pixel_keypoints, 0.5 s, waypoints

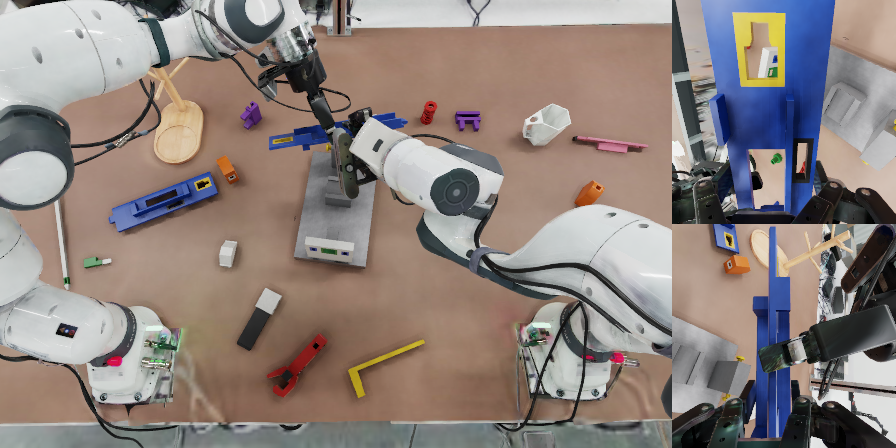R 30 -189 831, -39 -42 82, -15 -85 -50, 35. L -6 -192 857, 38 77 52, -15 -50 85, 75. Camera 1039, 0 -34 -94

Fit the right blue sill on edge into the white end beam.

R541388500515372490513358511 L475288500495361481499373521
